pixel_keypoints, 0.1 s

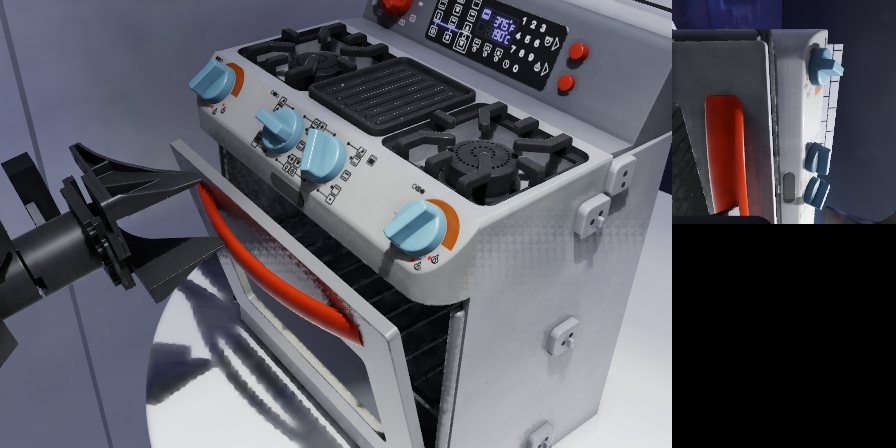R -119 -7 663, 82 -47 33, -14 -72 -68, 74. Camera 670, 0 -81 -58

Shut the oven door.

R285571552413512543380403547
